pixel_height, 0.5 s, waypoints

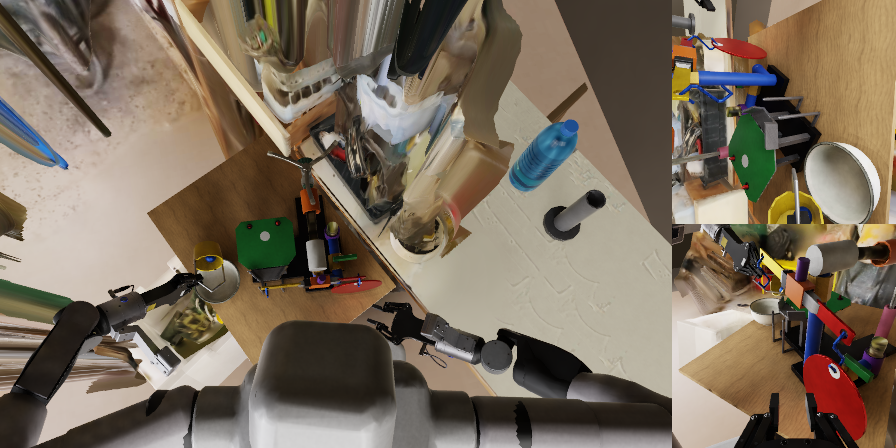R 102 1153 154, -90 26 35, 37 0 93, 24. L -281 1142 227, 66 59 47, -44 81 -39, 4. Camera 1223, 1 95 30, 100 -1 0

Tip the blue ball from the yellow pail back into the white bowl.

R376315071500500500499 L203291056538499508496
